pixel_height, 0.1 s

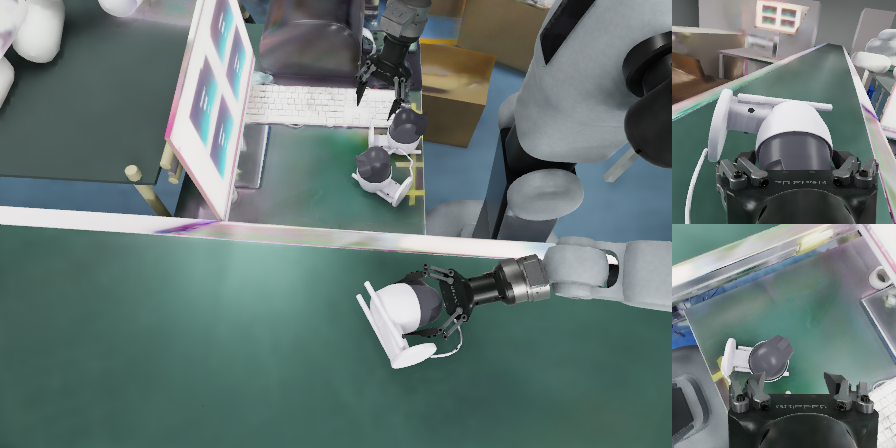R 80 720 644, -22 95 -20, -86 -9 51, 71. L 111 754 217, -94 31 -14, -20 -17 97, 86. Camera 947, 0 89 46, 100 0 0

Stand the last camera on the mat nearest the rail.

R373111227500500500499 L398304193488510501483
